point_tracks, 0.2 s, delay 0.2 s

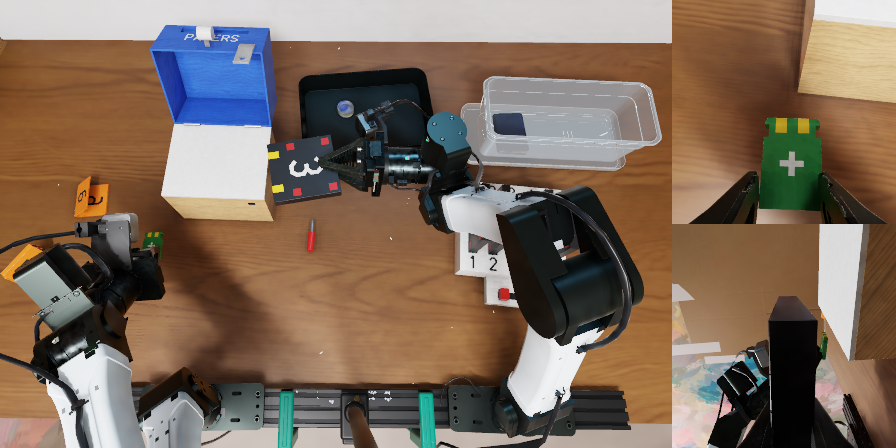R -15 -94 675, -100 -2 3, 2 37 93, 14. L -306 48 687, -1 -41 91, 100 -7 -2, 29. Camera 786, 0 -32 -95
0: (402.2, 166.0, 0.672)
1: (326.0, 159.6, 0.659)
2: (326.9, 170.1, 0.691)
10: (111.9, 295.6, 0.577)
11: (161.9, 252.9, 0.686)
12: (132.1, 255.0, 0.687)

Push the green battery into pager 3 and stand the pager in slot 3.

0: (409.0, 161.0, 0.651)
1: (330.7, 159.2, 0.642)
2: (331.0, 165.3, 0.661)
10: (103.1, 269.8, 0.547)
11: (172.3, 232.9, 0.648)
12: (150.0, 224.3, 0.653)
